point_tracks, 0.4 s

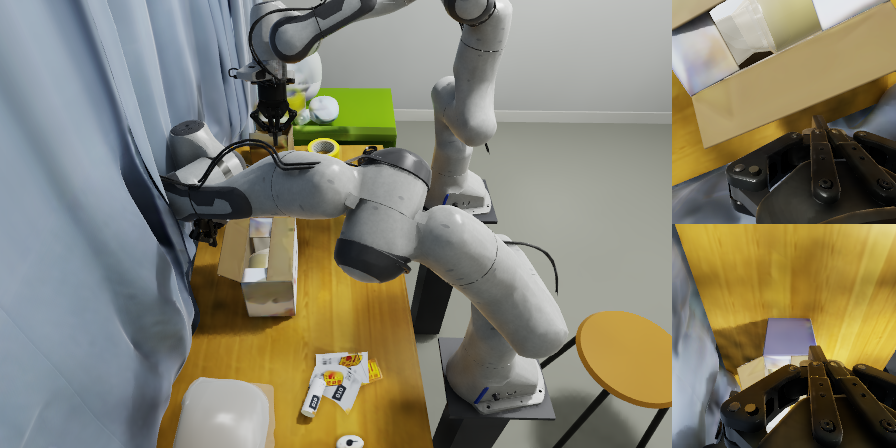R -165 -228 1310, 2 90 44, 100 -3 3, 1. L -311 46 1202, -3 70 71, -38 65 -66, 0. Camera 1084, 0 -69 -72
0: (272.5, 96.7, 1.257)
1: (272.0, 141.1, 1.310)
2: (279.6, 140.9, 1.310)
10: (204.9, 207.7, 1.117)
11: (210.4, 245.1, 1.196)
12: (214.8, 239.7, 1.209)

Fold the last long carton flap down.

0: (272.5, 96.7, 1.257)
1: (272.1, 141.1, 1.309)
2: (279.4, 140.9, 1.310)
10: (210.0, 207.2, 1.122)
11: (215.4, 243.9, 1.202)
12: (219.8, 238.5, 1.215)
